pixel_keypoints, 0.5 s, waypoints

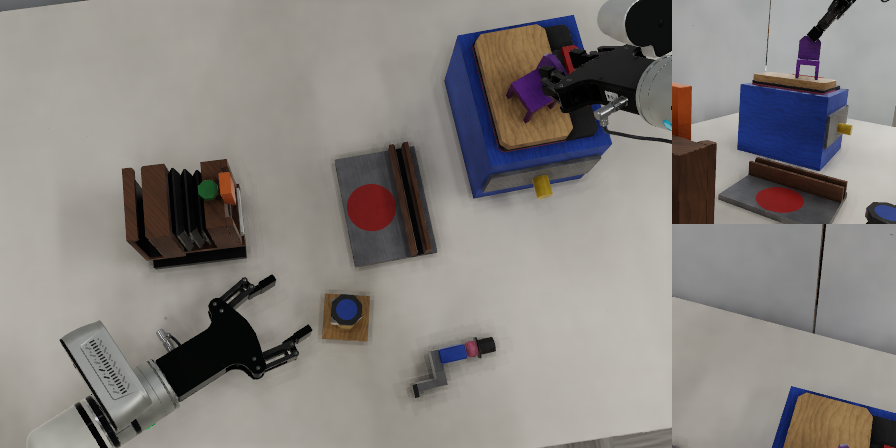R 216 -144 777, -31 -30 90, 86 -49 14, 28. L -59 91 869, 80 -48 36, 58 77 -27, 60. Camera 921, 0 -26 -97

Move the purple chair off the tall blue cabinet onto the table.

R791289536694278532732246531
